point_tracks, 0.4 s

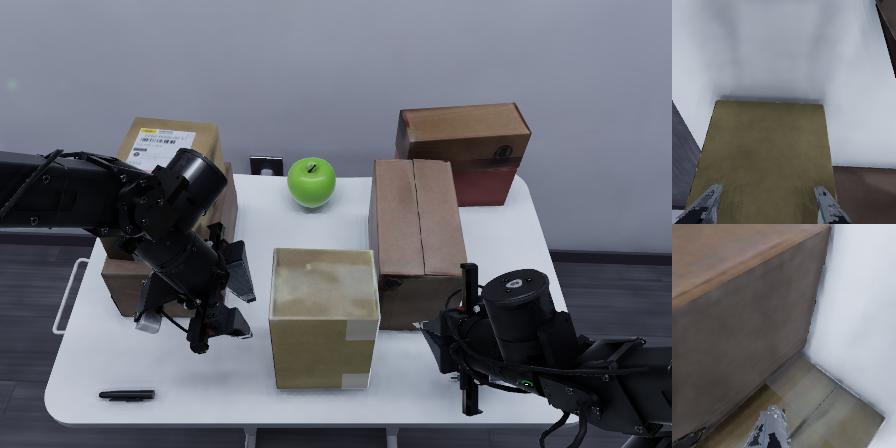R 114 127 688, -46 -5 89, 2 100 6, 0. L -111 110 681, 42 59 69, -1 -75 66, 44. Camera 698, 2 -65 -76
0: (497.2, 350.0, 0.582)
1: (427.8, 318.1, 0.687)
2: (427.9, 334.0, 0.689)
10: (186.9, 260.2, 0.598)
11: (248.4, 291.6, 0.702)
12: (243.5, 336.6, 0.660)

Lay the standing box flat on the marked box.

0: (489.6, 348.9, 0.580)
1: (420.7, 308.9, 0.683)
2: (420.2, 324.4, 0.686)
10: (186.9, 260.3, 0.598)
11: (248.3, 291.6, 0.702)
12: (243.5, 336.8, 0.660)
